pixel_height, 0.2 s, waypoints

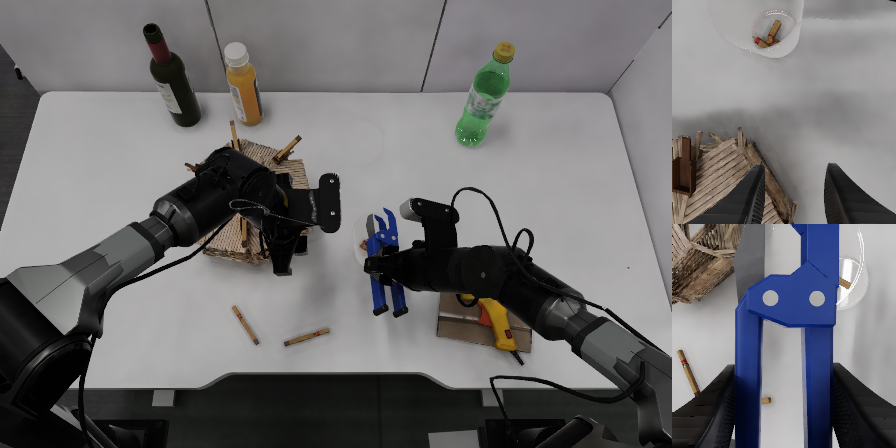R 79 720 261, -50 81 32, 86 51 6, 47. L -51 706 301, 24 97 10, 0 10 -100, 32. Camera 859, 0 91 42, 100 0 0

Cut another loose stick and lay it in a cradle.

R386267139500500500499 L298258138499517503506
